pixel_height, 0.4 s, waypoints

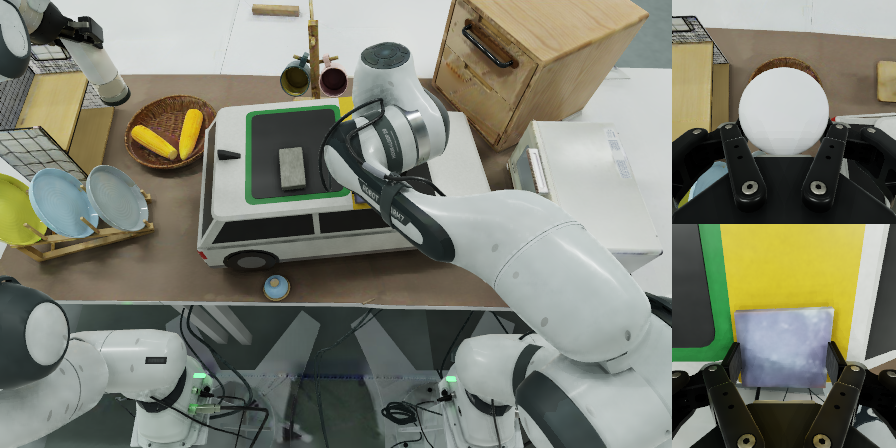R 61 731 483, 0 100 2, 100 0 9, 71. L -508 530 695, -2 82 57, 100 0 4, 62. Camera 979, -1 88 48, 100 2 0

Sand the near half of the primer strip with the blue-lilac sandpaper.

R368159252498500499459 L083044450500500500460
